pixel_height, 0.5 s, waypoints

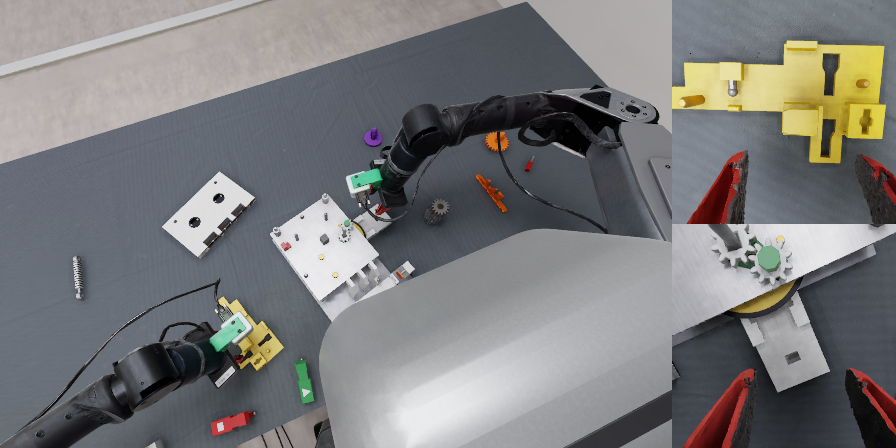R 89 663 322, -25 96 -7, -24 1 97, 45. L -212 704 17, 19 97 19, 68 1 -74, 53. Camera 773, 0 93 38, 100 0 0

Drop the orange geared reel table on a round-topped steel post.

R442166101502576499501 L231348070500500500501
